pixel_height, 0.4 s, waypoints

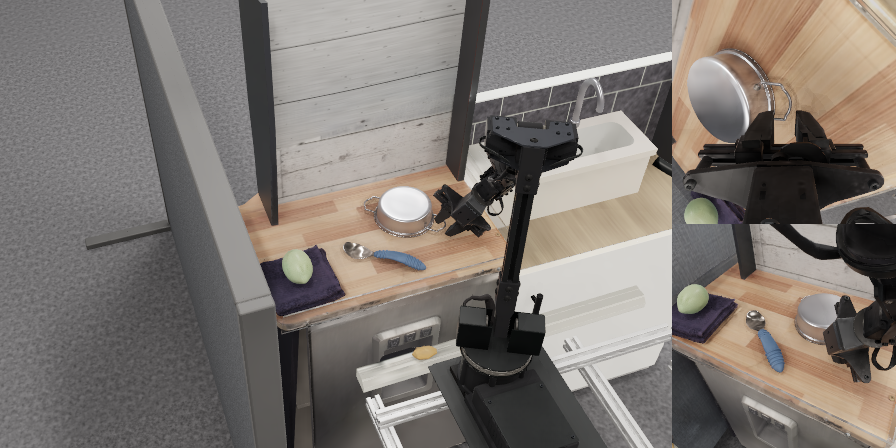R 179 947 954, -46 85 25, 73 53 -43, 22. Camera 978, 0 71 71, 100 0 0

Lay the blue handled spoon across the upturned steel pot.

R450214067504472476501
